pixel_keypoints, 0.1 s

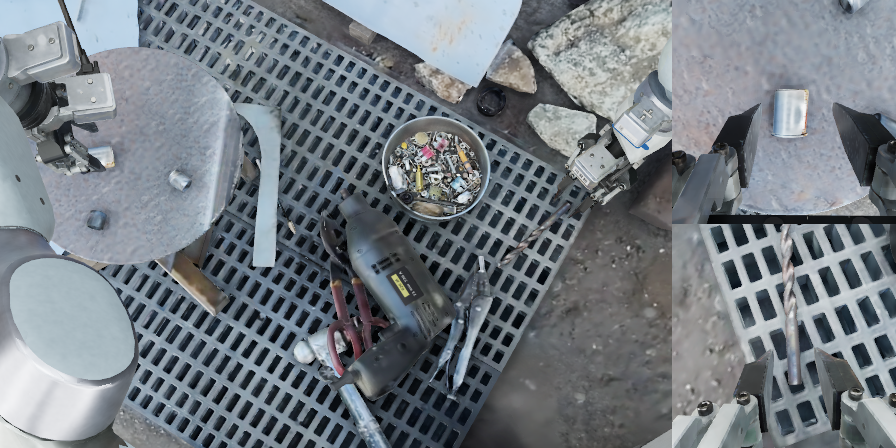R 325 -26 1395, -38 55 74, -65 -73 21, 29. L -266 -84 1090, 22 22 95, 24 93 -27, 46. Camera 1373, 0 -28 -96

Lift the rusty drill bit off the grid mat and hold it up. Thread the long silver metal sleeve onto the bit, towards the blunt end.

R775396501738489501716456501 L208334502267427502257347502
